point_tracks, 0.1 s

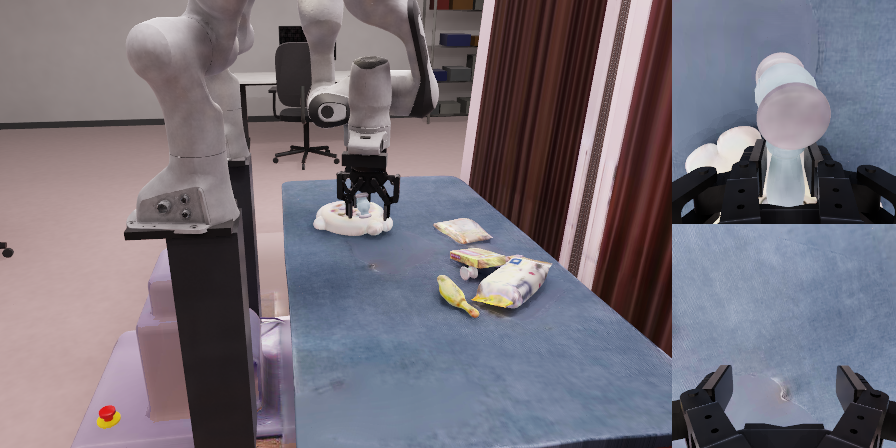R 71 -22 1164, 1 92 38, -98 -7 18, 70. L 68 -65 1436, 2 93 38, -99 7 -13, 25. Camera 603, 0 -93 -38
0: (368.7, 162.0, 1.118)
1: (387.9, 215.3, 1.156)
2: (348.0, 212.7, 1.172)
10: (360.5, 158.0, 1.391)
11: (352.5, 200.9, 1.433)
12: (368.6, 199.8, 1.439)

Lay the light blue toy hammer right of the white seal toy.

0: (368.8, 162.0, 1.118)
1: (387.9, 215.3, 1.156)
2: (348.0, 212.7, 1.172)
10: (367.7, 176.3, 1.358)
11: (363.2, 219.4, 1.401)
12: (370.3, 218.7, 1.405)
